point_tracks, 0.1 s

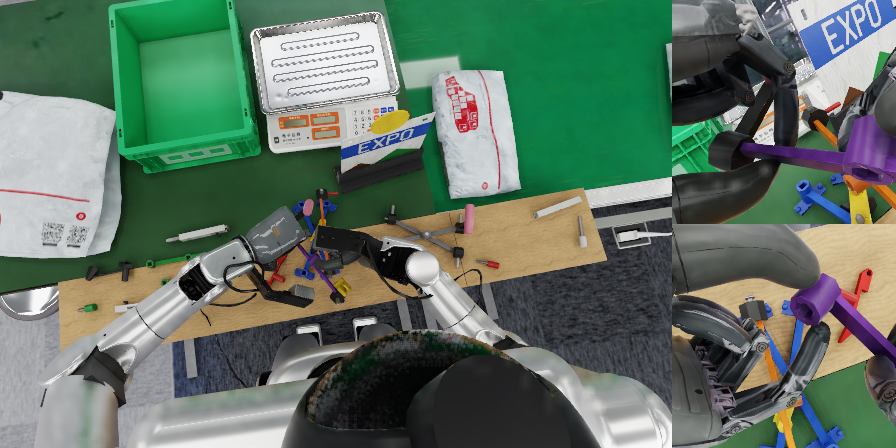R -41 68 860, -76 61 20, -25 -57 79, 25, tips 66 138 105, 67 143 131, 26 100 80, 23 99 84, 8 124 87. L -81 42 876, 25 -6 97, -74 63 24, 5, tips 35 -139 96, 21 -129 141, -11 -109 87, -17 -111 85, -26 -133 88. Camera 1008, 0 -22 -98
0: (361.0, 221.2, 0.836)
1: (318.7, 263.6, 0.842)
2: (314.1, 250.1, 0.877)
3: (0.066, 0.138, 0.105)
4: (0.067, 0.143, 0.131)
5: (0.026, 0.100, 0.080)
6: (0.023, 0.099, 0.084)
7: (0.008, 0.124, 0.087)
10: (275.7, 250.6, 0.761)
11: (293.9, 247.1, 0.879)
12: (302.1, 239.9, 0.874)
13: (0.035, -0.139, 0.096)
14: (0.021, -0.129, 0.141)
15: (-0.011, -0.109, 0.087)
16: (-0.017, -0.111, 0.085)
17: (-0.026, -0.133, 0.088)

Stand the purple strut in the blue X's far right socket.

0: (359.4, 222.5, 0.837)
1: (315.8, 261.0, 0.852)
2: (313.8, 255.0, 0.868)
3: (0.064, 0.142, 0.099)
4: (0.066, 0.141, 0.131)
10: (275.7, 250.5, 0.761)
11: (294.6, 246.5, 0.879)
12: (301.4, 240.6, 0.874)
14: (0.021, -0.128, 0.141)
